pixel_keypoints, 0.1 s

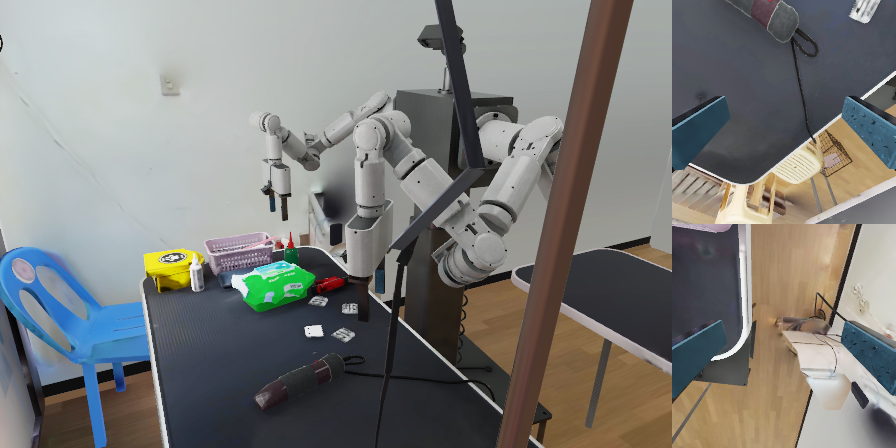R -204 -41 1670, 2 93 38, -51 -32 80, 94. L 70 147 902, 4 93 37, 36 -36 86, 94. Camera 653, 0 -94 -34

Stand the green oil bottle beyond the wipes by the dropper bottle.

R441433476457486486435475474 L535529500544592500527637500
